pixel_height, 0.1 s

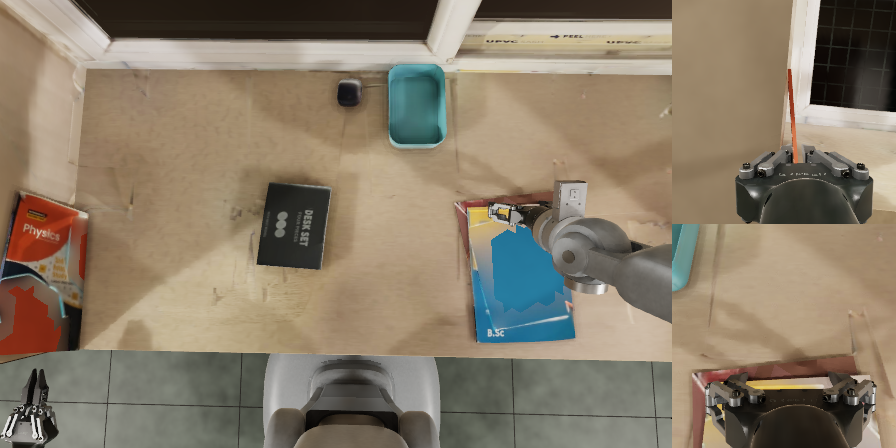R 341 899 157, 0 91 41, 100 0 1, 101. L -587 809 -181, 1 3 100, 99 -11 -1, 13. Camera 905, -3 99 12, 100 4 0

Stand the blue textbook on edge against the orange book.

R514211005500500500501 L037375096500500500499
